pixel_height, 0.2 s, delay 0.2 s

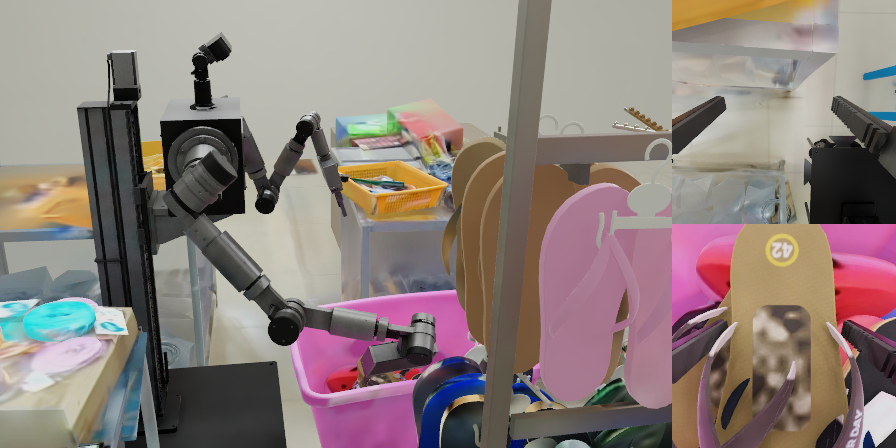R 116 938 1459, -22 80 55, 94 2 34, 92. L 19 723 2132, 30 95 4, 15 0 -99, 92. Camera 1511, 0 34 94, 100 0 0

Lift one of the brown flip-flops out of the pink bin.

R382379571500500500451 L342208788500500500500
